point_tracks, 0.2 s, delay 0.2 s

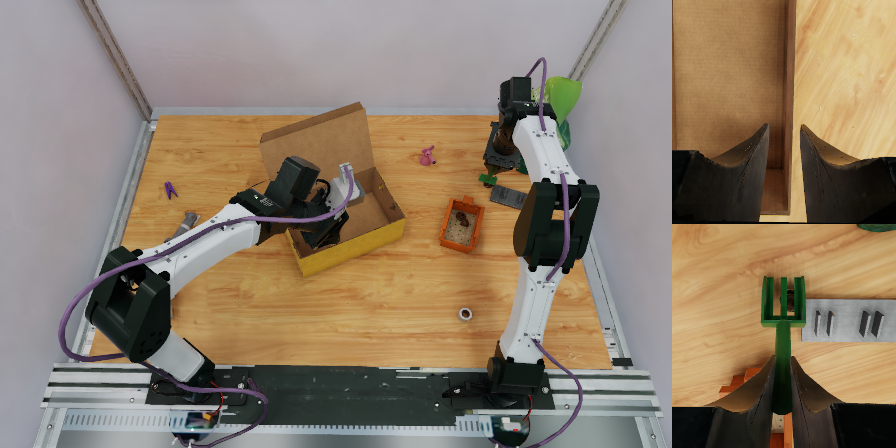R 378 -132 1064, 16 13 98, 93 30 -20, 13. L -3 22 938, 67 13 73, 41 76 -50, 23. Camera 956, -1 -50 -87
0: (503.9, 154.4, 0.947)
1: (486.8, 166.9, 1.067)
2: (500.5, 170.6, 1.061)
10: (292.4, 227.7, 0.850)
11: (338.6, 242.5, 0.927)
12: (330.2, 226.7, 0.949)

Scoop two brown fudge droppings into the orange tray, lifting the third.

0: (507.9, 156.4, 0.930)
1: (489.9, 171.3, 1.049)
2: (498.6, 172.7, 1.047)
10: (292.4, 227.6, 0.850)
11: (338.6, 242.7, 0.927)
12: (330.1, 226.6, 0.949)
